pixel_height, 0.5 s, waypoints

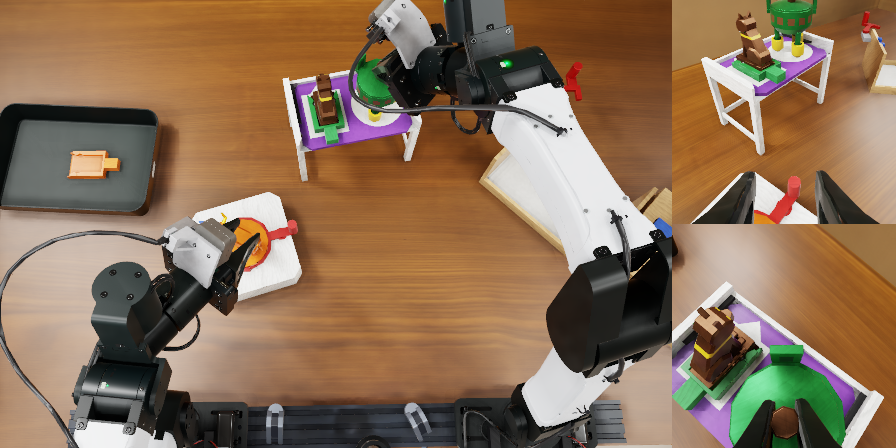R 64 676 435, -56 69 46, 63 -1 77, 13. L -121 703 209, 57 30 77, 80 1 -60, 31. Camera 903, 0 95 30, 100 0 0

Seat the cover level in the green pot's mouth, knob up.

R383070227500500500516 L243235200500500500499
